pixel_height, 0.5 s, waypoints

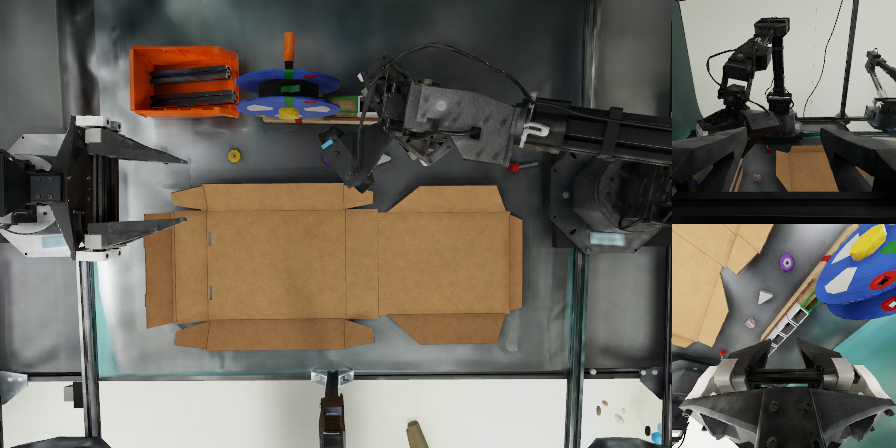R 103 728 139, 1 99 17, -62 -13 78, 44. L -172 536 18, 100 -1 -2, -2 0 -100, 54. Camera 864, 1 100 -3, 100 -1 0

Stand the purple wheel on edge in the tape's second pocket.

R356143118511454489501 L170191328
